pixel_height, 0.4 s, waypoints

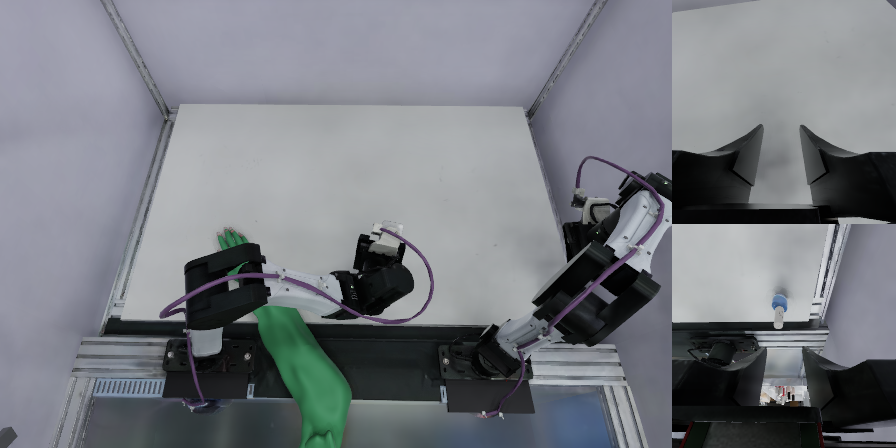R 511 786 324, -1 100 3, 100 1 -3, 50. L 96 830 413, 21 26 94, 97 3 -22, 49. Camera 933, -1 87 49, 100 1 0

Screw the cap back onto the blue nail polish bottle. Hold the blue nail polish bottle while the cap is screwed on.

R583270157504499500501 L380246102500500500501
